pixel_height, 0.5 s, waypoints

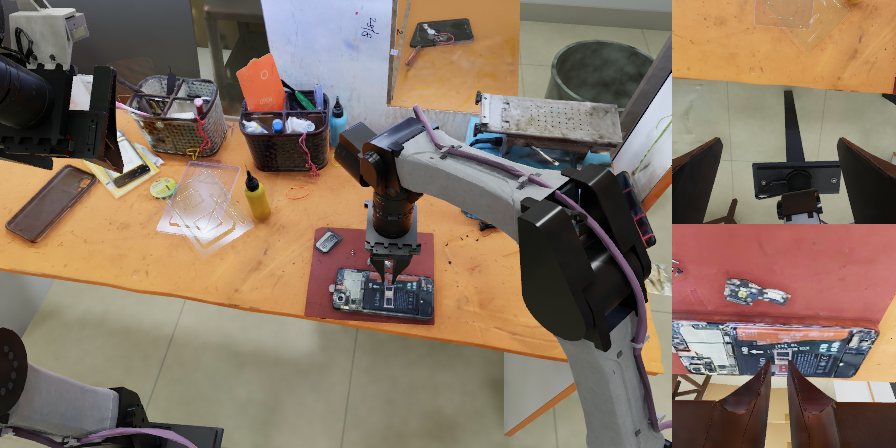R 54 671 356, 1 100 0, 100 -1 -10, 12. L -319 406 376, 6 88 47, 99 -1 -11, 87. Camera 712, -4 83 56, 100 4 0

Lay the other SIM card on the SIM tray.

R390277031498500498496 L081158306500500500501
